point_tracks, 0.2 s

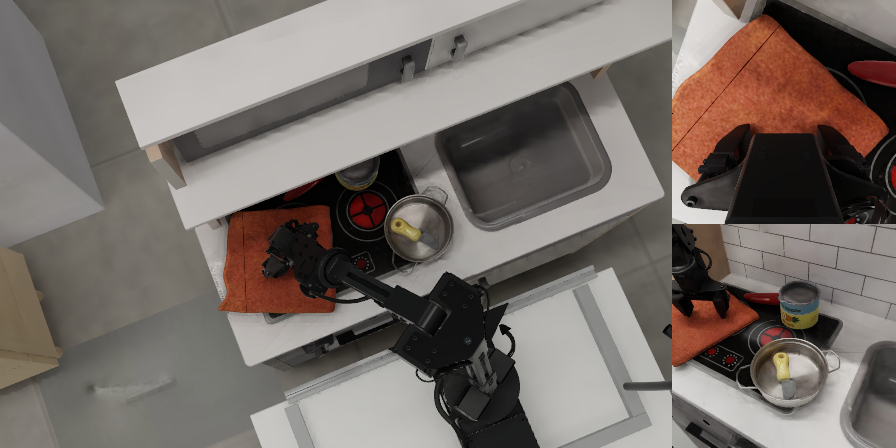R -68 39 1331, -16 4 99, 70 -71 14, 56. Camera 1339, -1 -19 -98
0: (297.8, 250.6, 1.213)
1: (268.9, 270.3, 1.326)
2: (306.6, 232.3, 1.336)

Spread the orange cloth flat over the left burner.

0: (314.9, 244.3, 1.220)
1: (286.6, 263.7, 1.335)
2: (327.4, 229.8, 1.344)
